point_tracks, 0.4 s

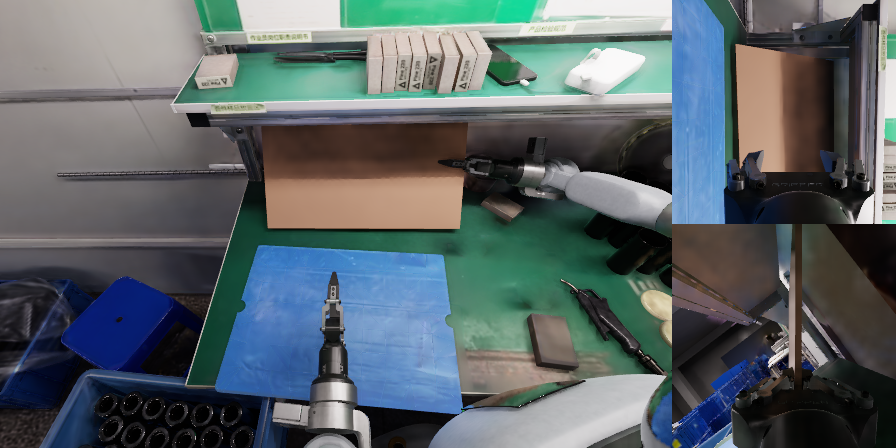R 270 -160 825, -99 -14 3, 6 -24 97, 6. L -4 119 631, 1 -77 63, -3 -63 -77, 69. Camera 707, -3 -63 -77
0: (488.7, 167.7, 0.821)
1: (442.9, 161.8, 0.812)
2: (440.3, 161.3, 0.837)
10: (333.4, 347.0, 0.555)
11: (333.3, 273.0, 0.597)
12: (335.0, 295.3, 0.665)

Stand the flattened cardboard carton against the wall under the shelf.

0: (484.0, 147.3, 0.854)
1: (440.1, 141.5, 0.845)
2: (438.5, 139.5, 0.862)
10: (333.3, 347.0, 0.555)
11: (333.4, 272.8, 0.596)
12: (335.0, 295.4, 0.666)
